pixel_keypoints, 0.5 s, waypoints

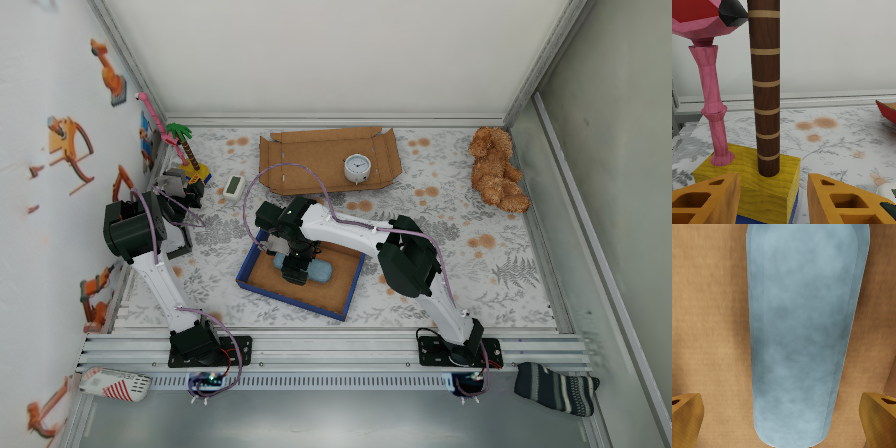R -84 103 961, -1 49 87, 28 -84 47, 79. L -427 -140 1075, 13 -85 50, 99 11 -6, 34. Camera 946, 0 -50 -87

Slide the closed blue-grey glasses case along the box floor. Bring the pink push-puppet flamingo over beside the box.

R461524525458580521472528523 L344464515365415514351414514
